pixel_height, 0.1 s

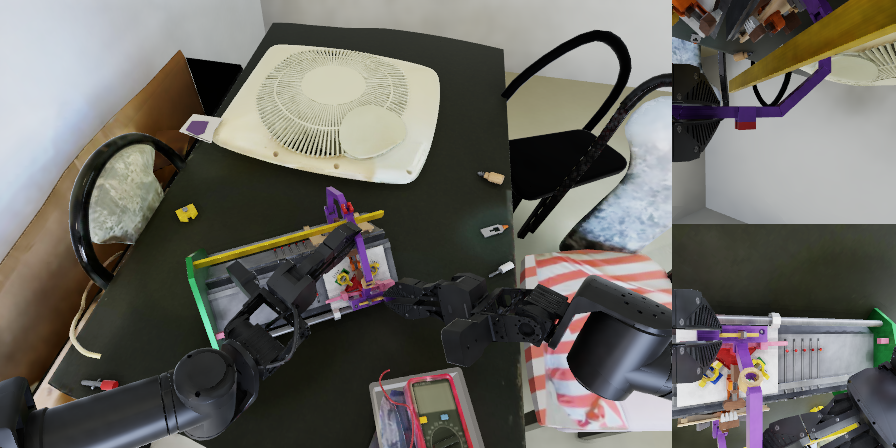R 106 653 295, -66 66 36, -25 -64 72, 10. L 27 555 373, 66 -1 75, 0 -100 -1, 12. Camera 750, 0 82 58, 100 0 0

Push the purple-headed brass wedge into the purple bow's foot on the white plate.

R388300099500498501490 L351233194500500500488
